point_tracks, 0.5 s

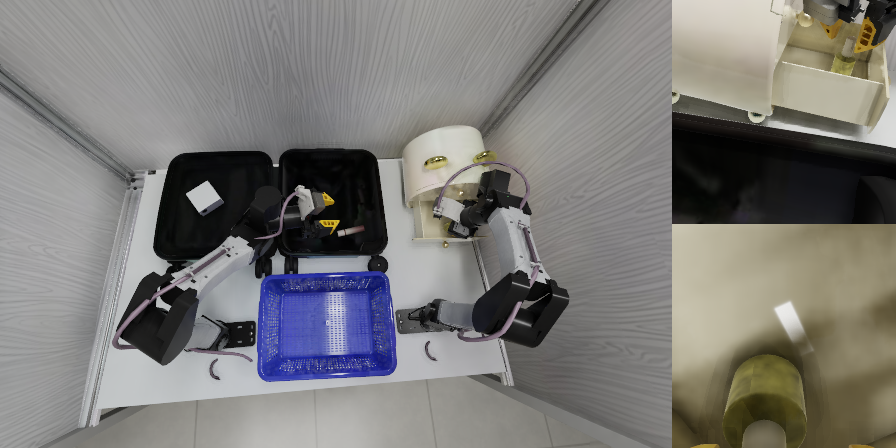R 364 -4 844, -3 14 99, 40 -91 14, 36. L -10 -31 737, 94 -13 30, 25 89 -38, 55. Camera 881, 4 -29 -96
0: (476.0, 215.9, 0.725)
1: (452.0, 230.9, 0.840)
2: (458.2, 214.4, 0.848)
10: (287.3, 217.8, 0.700)
11: (335.6, 224.8, 0.722)
12: (328.8, 200.1, 0.751)

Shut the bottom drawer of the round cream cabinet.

0: (485.8, 216.0, 0.684)
1: (458.7, 231.8, 0.799)
2: (466.0, 214.5, 0.807)
10: (287.3, 217.8, 0.701)
11: (335.6, 224.9, 0.723)
12: (328.8, 200.0, 0.752)
